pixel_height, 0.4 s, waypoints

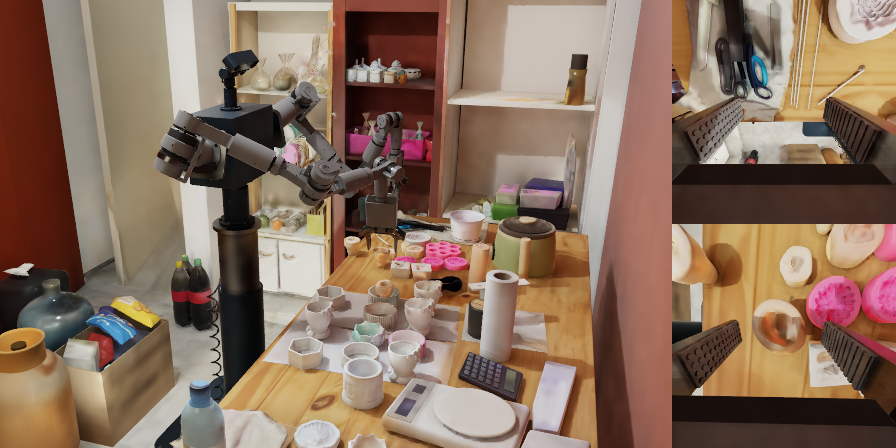R 153 784 1911, 6 96 29, 97 1 -24, 80. L 214 738 2242, -1 100 3, -35 2 -94, 81. Camera 851, 0 34 94, 100 0 0

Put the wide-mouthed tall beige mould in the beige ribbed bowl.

R382251061501500500460
